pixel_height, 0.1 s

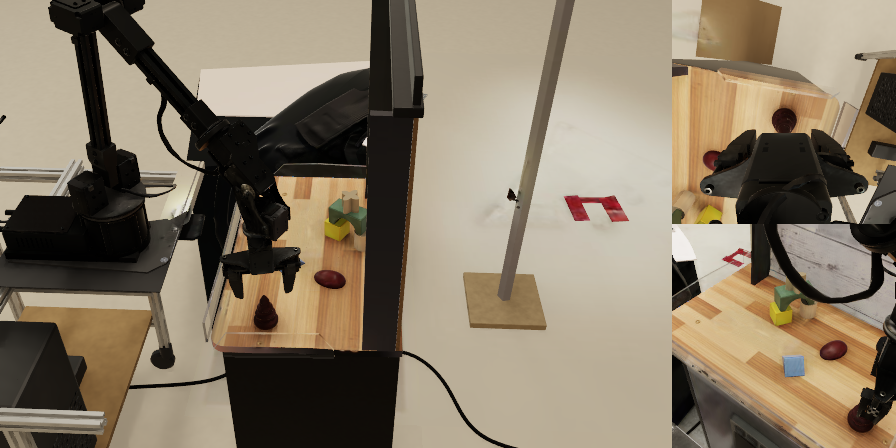R -95 639 675, 0 100 0, -99 0 -16, 56. Camera 712, 0 62 78, 100 0 0

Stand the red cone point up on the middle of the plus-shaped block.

R264283076499497499501
